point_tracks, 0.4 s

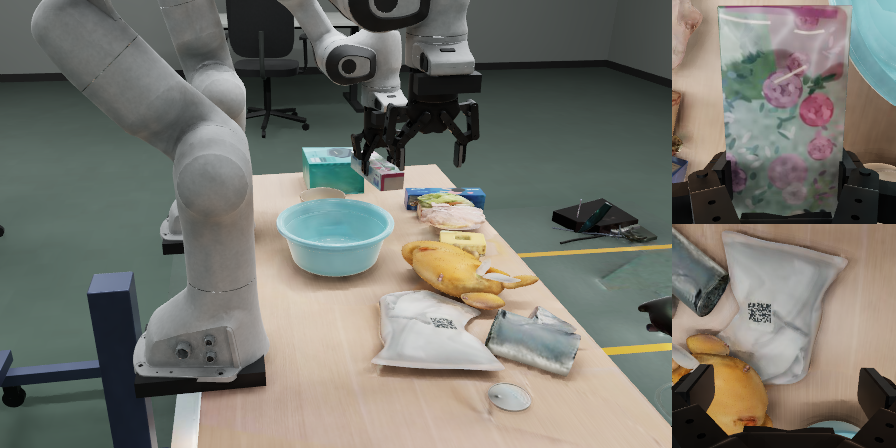R 148 -95 1003, 1 90 43, -99 7 -12, 85. L 102 -136 1533, -1 91 41, -94 14 -32, 51. Camera 658, 1 -91 -41
0: (433.5, 88.5, 0.951)
1: (461.5, 162.0, 1.009)
2: (397.0, 165.9, 0.997)
10: (379.7, 119.3, 1.483)
11: (364.4, 169.5, 1.522)
12: (391.3, 166.2, 1.545)

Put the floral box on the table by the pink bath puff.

10: (385.0, 144.2, 1.538)
11: (377.0, 191.1, 1.582)
12: (388.2, 189.7, 1.592)
